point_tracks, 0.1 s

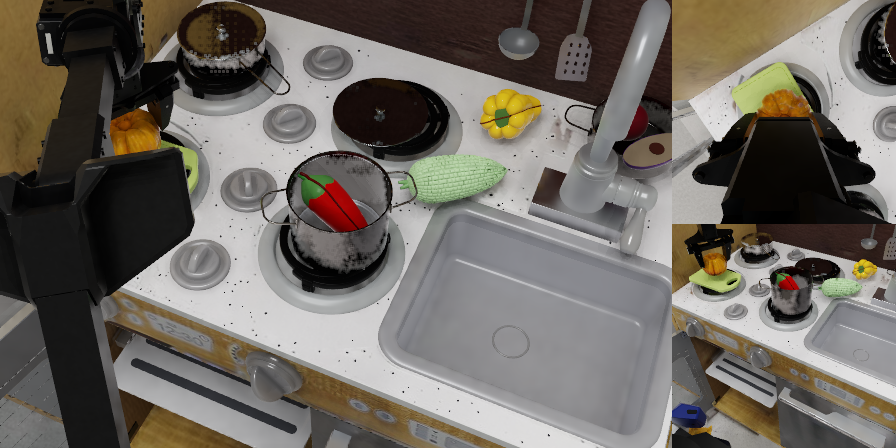R -180 -84 723, -13 43 89, 81 -47 34, 52. Camera 672, 0 -60 -80
0: (111.5, 38.6, 0.616)
1: (89.2, 144.5, 0.711)
2: (164.1, 108.8, 0.735)

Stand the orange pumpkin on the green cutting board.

0: (108.4, 41.0, 0.619)
1: (84.4, 147.5, 0.713)
2: (163.2, 109.9, 0.739)
